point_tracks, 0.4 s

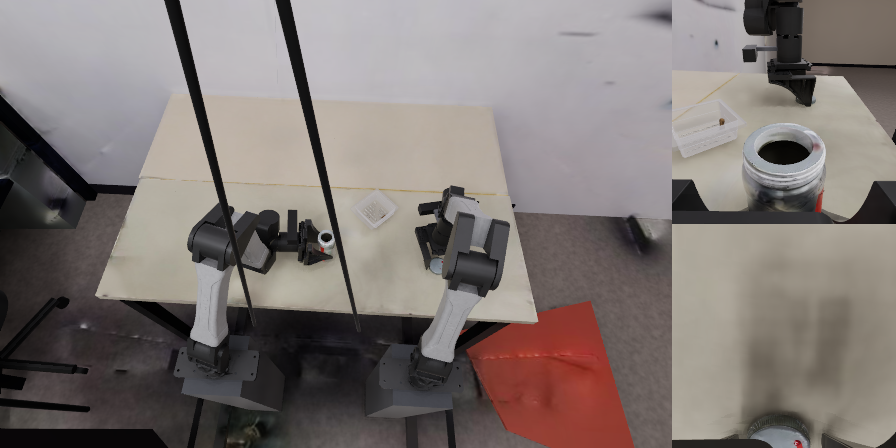R 301 118 1067, -1 50 87, 99 -14 9, 70. L -22 75 1067, 99 2 14, 5 87 -50, 44. Camera 996, 1 -49 -87
0: (450.4, 246.2, 0.963)
1: (424.0, 266.8, 1.063)
2: (453.7, 262.3, 1.071)
10: (286.9, 249.0, 1.050)
11: (328.8, 259.4, 1.051)
12: (327.9, 239.8, 1.082)

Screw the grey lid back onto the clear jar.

0: (449.2, 245.5, 0.964)
1: (429.9, 265.6, 1.065)
2: (445.8, 263.4, 1.069)
10: (286.9, 249.0, 1.050)
11: (328.5, 252.6, 1.062)
12: (328.2, 246.4, 1.072)
